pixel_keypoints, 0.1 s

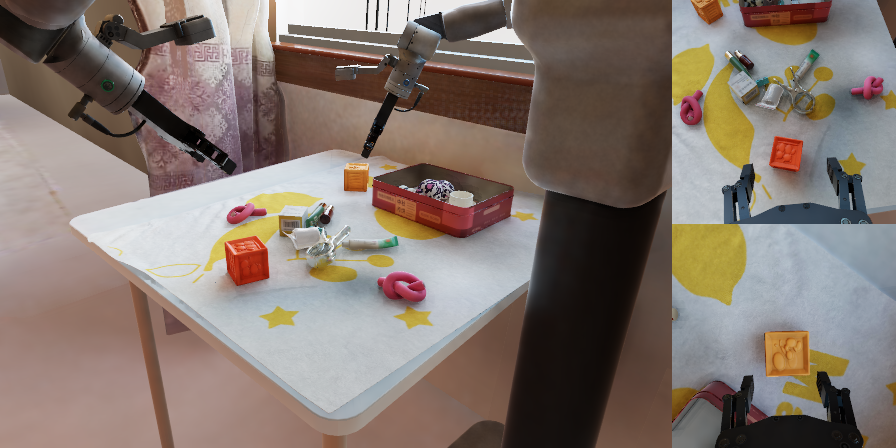R 72 -175 1121, -40 82 42, 13 -40 91, 64. L -171 -89 674, 53 46 71, 66 29 -69, 72. Camera 384, 0 -92 -40

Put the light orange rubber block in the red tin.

R553317504528396501531381506 L308323500
